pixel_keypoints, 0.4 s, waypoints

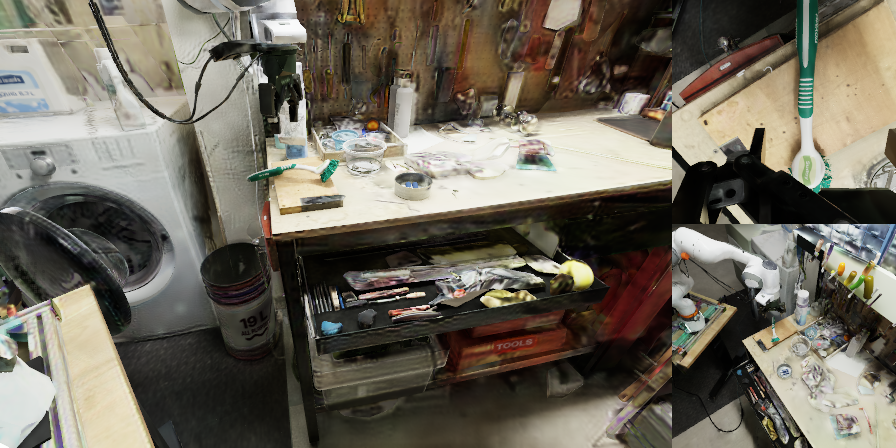R -115 -219 721, 2 84 55, 33 -52 79, 88. Camera 356, -2 -84 -55

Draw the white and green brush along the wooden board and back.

done
